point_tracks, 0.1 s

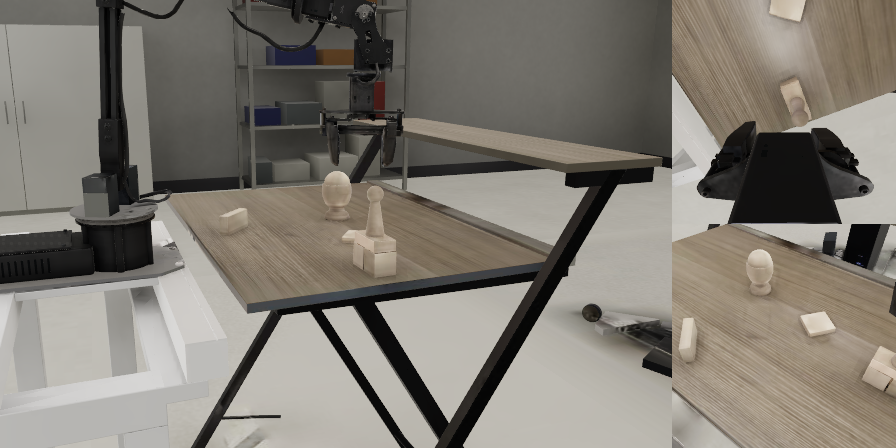R 30 -84 789, -1 97 23, 100 1 0, 51. Camera 252, 0 -97 -24
0: (362.3, 51.2, 0.762)
1: (331.0, 154.1, 0.789)
2: (390.2, 154.6, 0.789)

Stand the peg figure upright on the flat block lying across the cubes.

0: (348.0, 23.8, 0.758)
1: (318.5, 128.6, 0.785)
2: (378.6, 128.0, 0.785)
